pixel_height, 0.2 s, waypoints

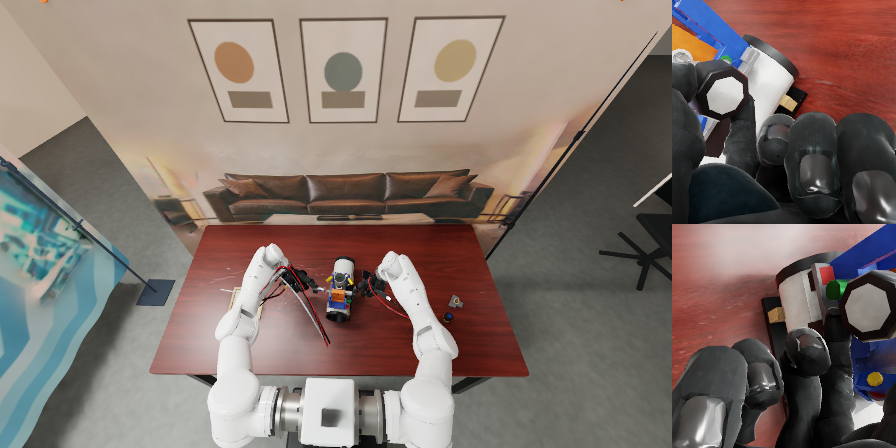R 60 1110 521, -84 2 -54, 0 -100 -5, 33, tips -56 -131 168, -27 -169 162, -30 -151 102, -14 -149 95, -2 -130 70. L -109 1111 546, 88 -2 -47, 3 100 2, 33, tips -28 134 201, -12 167 191, -1 133 118, 2 131 100, 14 126 83. Camera 1282, -1 77 63, 100 2 0

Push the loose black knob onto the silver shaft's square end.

R355295172500500500493t500500500i499499500l500500500 L316290171500499500492t500500500i500500500r500500500l500500500
